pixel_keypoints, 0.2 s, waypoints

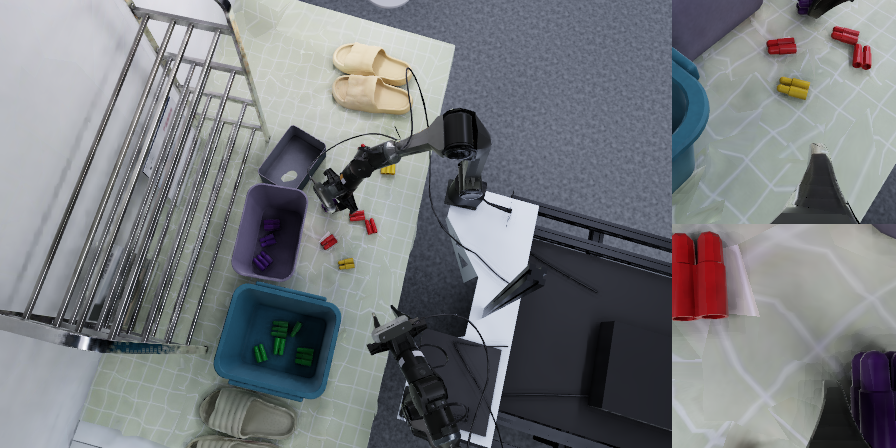R -15 -61 1345, -39 40 83, -54 -83 15, 43. L 115 213 1114, -32 -57 75, 90 -42 6, 43. Camera 1309, 0 -26 -97

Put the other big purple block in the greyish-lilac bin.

R511440501496475503492466498
